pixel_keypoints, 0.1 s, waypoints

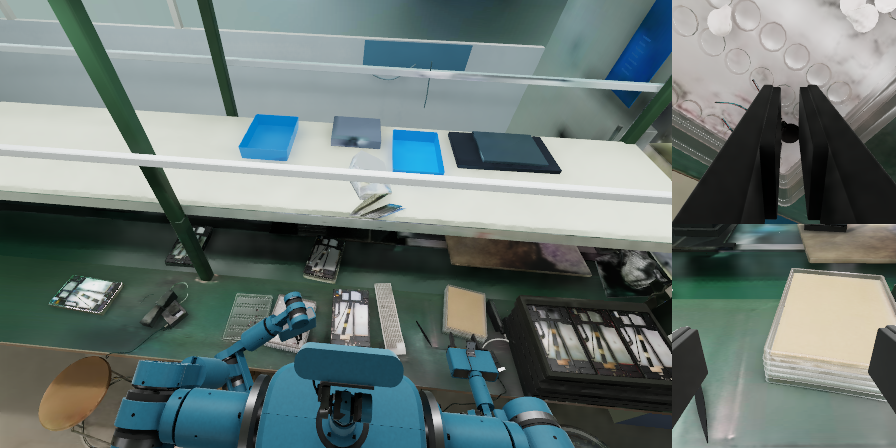R 463 417 1137, 9 -46 88, 99 7 -7, 72. L -147 442 1213, -3 68 73, 90 -31 32, 7. Camera 1252, 2 -67 -74

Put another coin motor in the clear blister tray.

R635712500613667500638671500 L460645492464664491460666495
